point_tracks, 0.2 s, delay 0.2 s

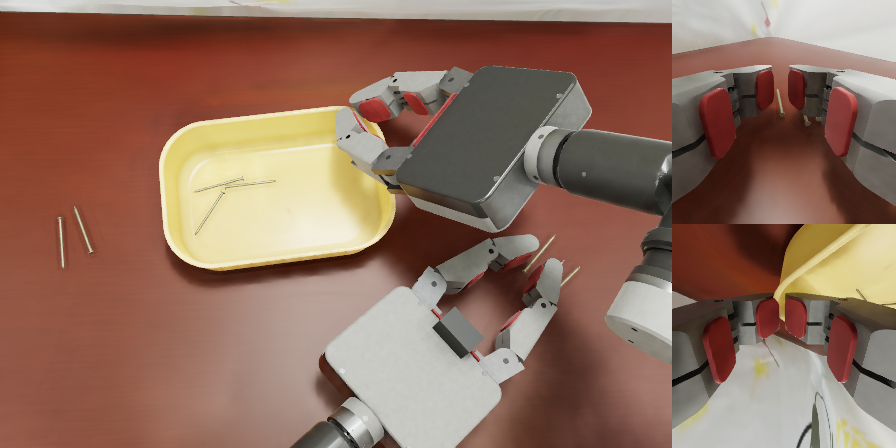R 19 -120 774, -57 -24 79, -63 74 -23, 9. L 219 37 759, 72 -54 43, 65 73 -18, 21. Camera 769, 3 -27 -96
0: (425.4, 130.2, 0.679)
1: (361.2, 106.2, 0.777)
2: (344.6, 125.0, 0.770)
10: (467.2, 324.5, 0.707)
11: (552.0, 271.9, 0.755)
12: (525.4, 244.0, 0.763)

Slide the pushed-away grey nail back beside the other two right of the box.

0: (425.3, 130.2, 0.679)
1: (361.2, 106.2, 0.777)
2: (344.6, 125.0, 0.770)
10: (463.9, 326.3, 0.711)
11: (548.5, 273.8, 0.758)
12: (521.9, 245.9, 0.766)
